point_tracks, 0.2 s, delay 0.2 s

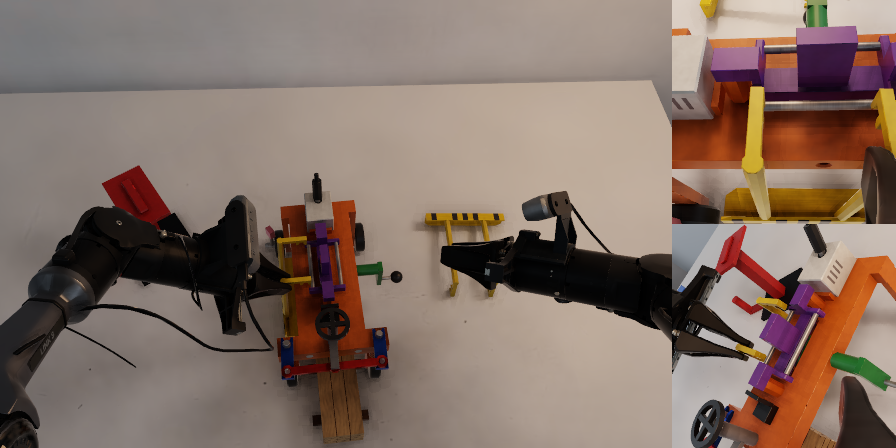R 143 35 723, -84 -13 53, 54 -7 84, 22. L -70 73 755, 74 23 64, 12 88 -46, 8. Camera 813, 0 -54 -84
0: (560.7, 270.9, 0.660)
1: (449.4, 255.4, 0.706)
2: (462.9, 251.5, 0.741)
10: (194.1, 264.7, 0.679)
11: (280.7, 293.4, 0.749)
12: (278.9, 272.7, 0.761)

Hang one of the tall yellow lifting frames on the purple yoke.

0: (560.8, 270.8, 0.659)
1: (449.5, 255.4, 0.706)
2: (463.0, 251.4, 0.741)
10: (196.1, 265.0, 0.678)
11: (283.4, 288.0, 0.749)
12: (282.0, 272.9, 0.758)
